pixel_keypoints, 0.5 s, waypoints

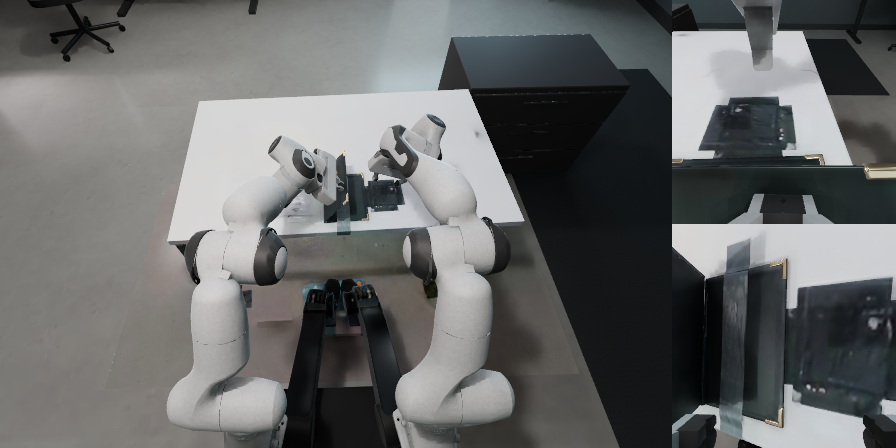R 179 -153 1283, -42 54 73, 90 16 40, 78. L 16 -132 1269, 71 39 58, 0 83 -56, 0. Camera 1101, -1 -56 -83

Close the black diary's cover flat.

R569401500538431500562440500 L497436544521462543519455543
